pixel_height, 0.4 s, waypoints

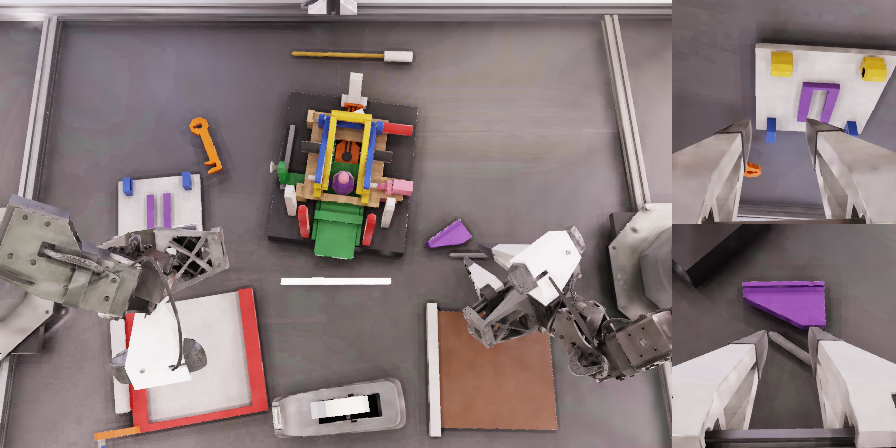R 198 747 180, -48 59 65, 81 1 59, 23. L -185 695 181, -4 92 38, -99 3 -17, 29. Camera 798, 1 96 30, 100 -1 0

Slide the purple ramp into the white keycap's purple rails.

R483263052501499500501 L173257088506507505501
